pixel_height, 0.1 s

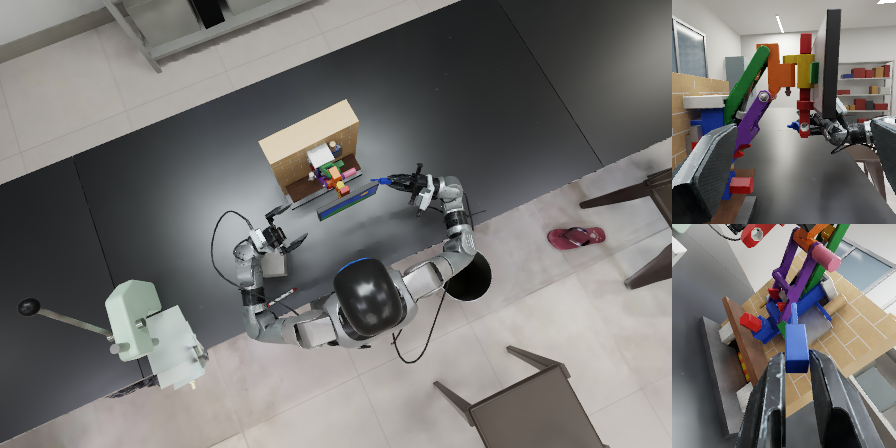R 140 1013 345, -99 -12 9, 15 -76 63, 13. L -107 960 223, 79 -42 44, 50 2 -87, 82. Camera 1189, -1 98 22, 100 1 0

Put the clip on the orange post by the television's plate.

R395176201530504493487 L298221226499501500501
